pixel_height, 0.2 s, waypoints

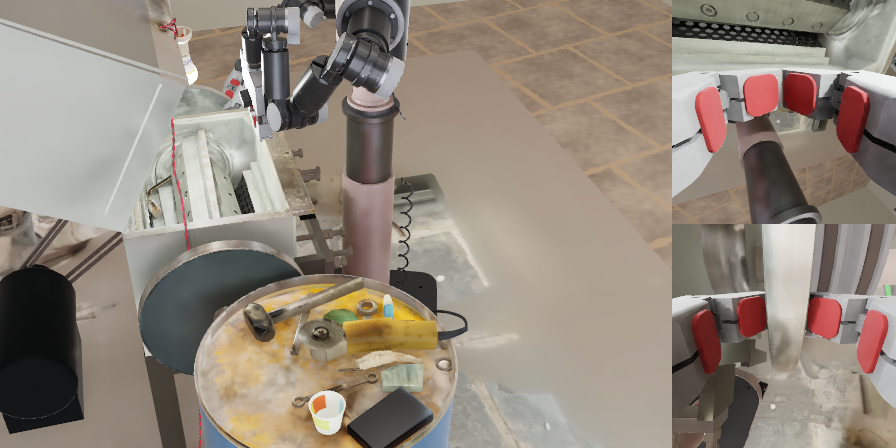R -356 1357 2373, -53 84 -14, -25 0 97, 16. L -206 1201 1971, -2 94 35, -29 -34 90, 0. Base. Head 24 60. Camera 1378, 0 61 79, 100 0 0

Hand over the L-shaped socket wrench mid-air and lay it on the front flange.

R224107025499500499499 L261132177 B500500499 E499500
